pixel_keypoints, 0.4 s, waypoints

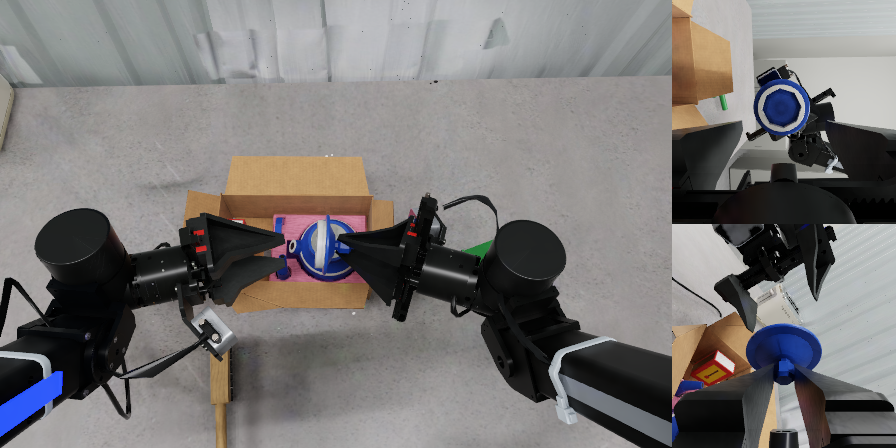R 12 26 529, -94 -26 20, 10 -80 -59, 17. L -69 31 516, 97 -18 18, 10 -38 -92, 78. Camera 740, 1 -39 -92

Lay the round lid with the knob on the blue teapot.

R616579500510543490512524509 L368562527477506515475552521
